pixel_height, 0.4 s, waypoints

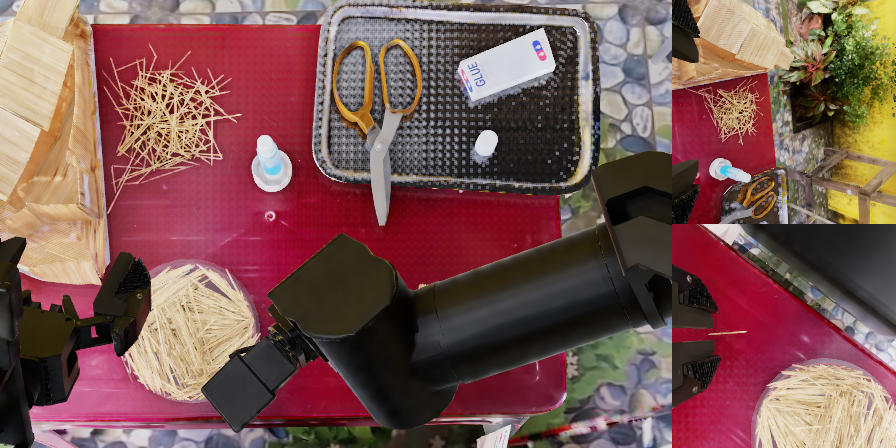R -7 1067 131, -1 100 0, -67 -1 75, 11. L -224 873 190, 12 61 78, 99 -1 -15, 82. Camera 1108, 0 97 23, 100 0 0

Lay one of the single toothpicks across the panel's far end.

R329339037500498499500
